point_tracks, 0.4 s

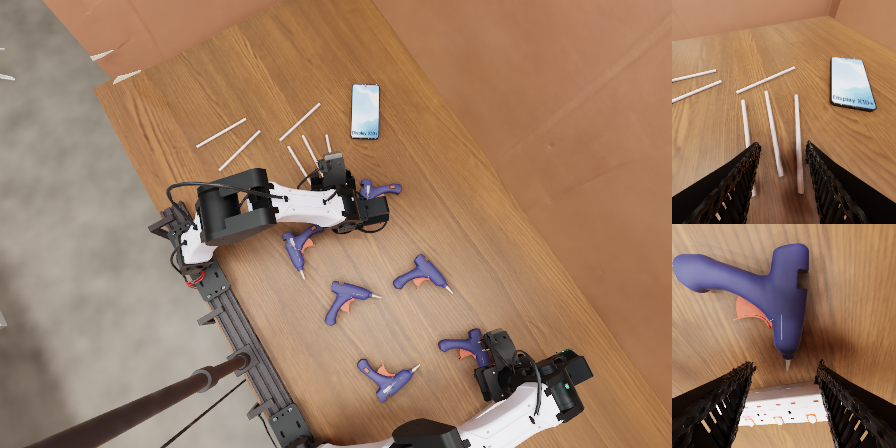R 353 339 906, -5 24 97, 95 -28 11, 61. L -22 -130 992, -20 -68 71, 98 -21 7, 44. Camera 999, 1 -21 -98
0: (518.0, 381.5, 0.790)
1: (475.7, 379.8, 0.902)
2: (508.4, 368.3, 0.911)
10: (336.8, 202.9, 0.907)
11: (339.9, 169.1, 0.994)
12: (314.5, 174.3, 0.990)

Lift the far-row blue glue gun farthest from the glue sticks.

0: (521.4, 383.0, 0.773)
1: (479.0, 379.4, 0.887)
2: (513.3, 367.8, 0.893)
10: (336.8, 202.9, 0.907)
11: (339.8, 169.2, 0.994)
12: (314.7, 174.3, 0.990)
